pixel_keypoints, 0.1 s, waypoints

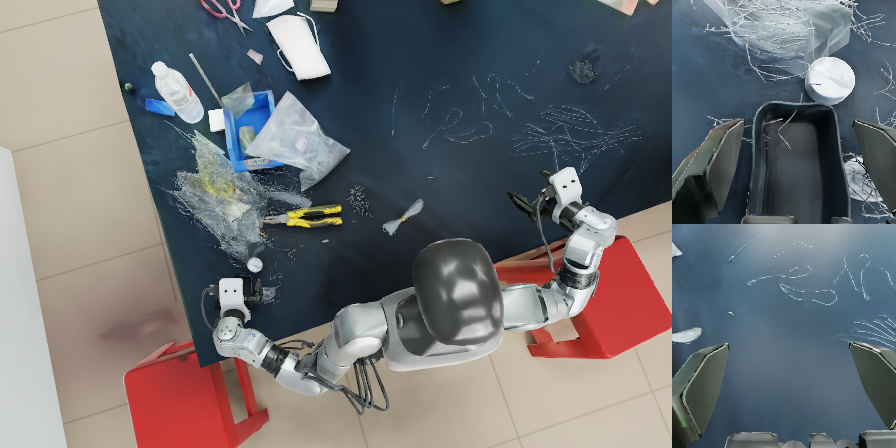R 418 -86 897, -44 -57 70, 86 -50 13, 82. L -226 143 1004, 0 -59 81, 100 0 0, 72. Camera 1041, 1 -17 -99

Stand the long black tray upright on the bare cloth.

L399643510426587509391587509
